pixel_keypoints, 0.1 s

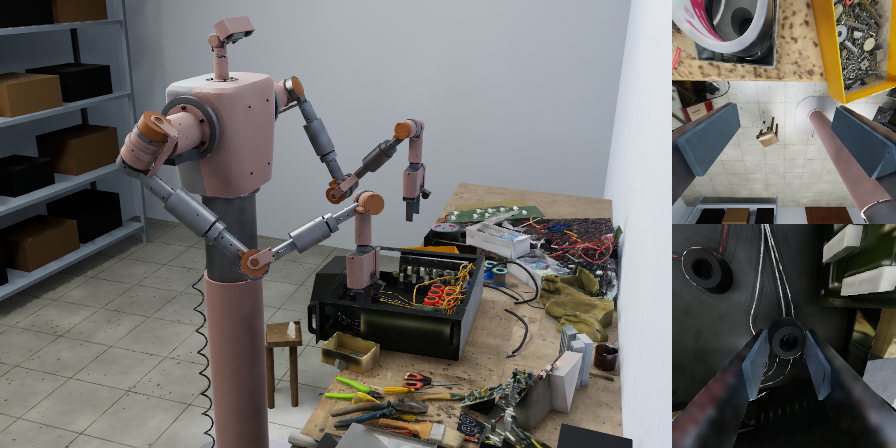R 73 227 1785, 1 99 15, -40 14 -90, 30. L 253 -34 2249, -1 95 32, -35 30 -89, 78. Camera 879, 0 -94 -34

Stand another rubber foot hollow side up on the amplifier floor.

R529553498532617496527622502 L578432500
